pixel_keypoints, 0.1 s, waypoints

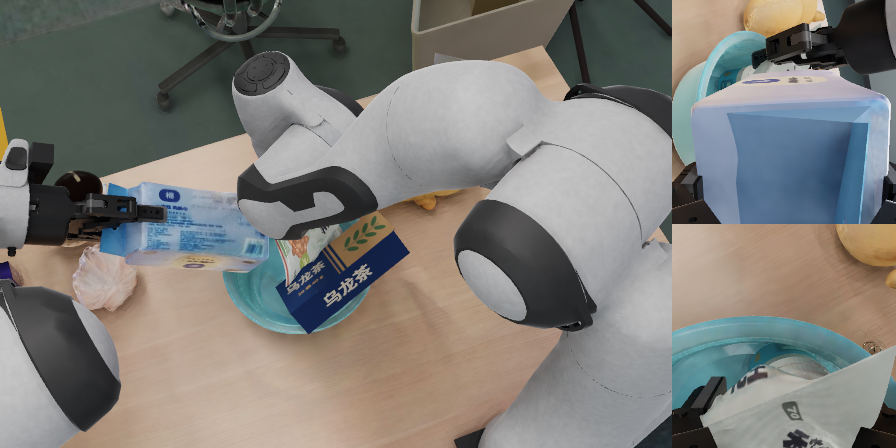R -31 -19 1236, 17 47 87, 98 3 -21, 59. L -245 -1 1096, 88 7 47, 47 -25 -84, 72. Camera 1219, 0 -42 -91

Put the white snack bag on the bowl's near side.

R462388460454456462504459463 L212483486313485501302501471
